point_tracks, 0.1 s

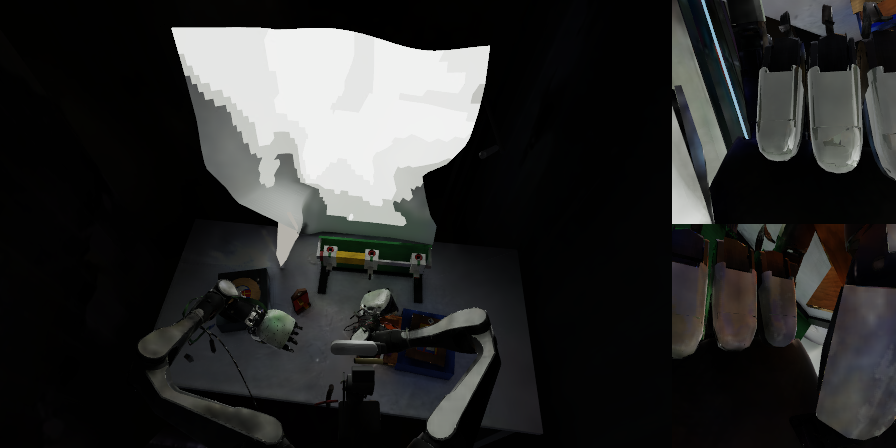R 147 307 1300, -11 54 83, -16 82 -55, 23, tips 44 97 68, 47 48 74, 26 76 7, 41 75 -7, 54 72 -21. L -177 347 1206, -18 88 44, 95 27 -14, 33, tips 46 -99 67, 45 -41 71, 25 -71 7, 30 -78 -17, 50 -69 -22. Camera 1288, -2 -56 -83
0: (391.3, 307.2, 1.200)
1: (383.3, 315.0, 1.311)
2: (382.0, 327.8, 1.288)
3: (0.044, 0.097, 0.068)
4: (0.047, 0.048, 0.074)
5: (0.026, 0.076, 0.007)
6: (0.041, 0.075, -0.007)
7: (0.054, 0.072, -0.021)
10: (280.5, 310.2, 1.153)
11: (283.9, 345.3, 1.202)
12: (267.2, 339.8, 1.209)
13: (0.046, -0.099, 0.067)
14: (0.045, -0.041, 0.071)
15: (0.025, -0.071, 0.007)
16: (0.030, -0.078, -0.017)
17: (0.050, -0.069, -0.022)

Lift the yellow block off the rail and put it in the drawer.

0: (391.5, 306.4, 1.192)
1: (383.6, 313.1, 1.306)
2: (382.0, 328.3, 1.278)
10: (280.5, 310.2, 1.153)
11: (284.6, 345.5, 1.202)
12: (266.5, 339.5, 1.210)
13: (0.046, -0.098, 0.067)
14: (0.045, -0.042, 0.071)
16: (0.030, -0.078, -0.018)
